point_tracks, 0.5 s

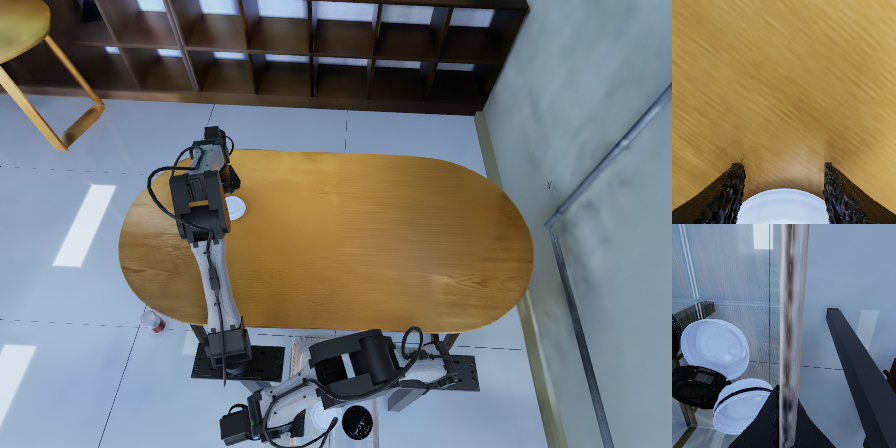R -114 480 909, 7 53 84, -100 2 8, 3. L -349 -93 1158, -20 36 91, 82 -45 36, 49. Camera 956, 2 -54 -84
0: (278.5, 418.3, 0.808)
1: (293.3, 423.4, 0.908)
2: (283.9, 423.2, 0.910)
10: (218.9, 175.0, 1.049)
11: (232.4, 188.9, 1.171)
12: (211.7, 198.4, 1.146)

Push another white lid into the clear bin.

0: (278.4, 418.4, 0.808)
1: (292.6, 423.5, 0.908)
2: (284.4, 423.3, 0.910)
10: (230.8, 187.9, 1.004)
11: (246.5, 203.6, 1.123)
12: (225.6, 214.3, 1.100)
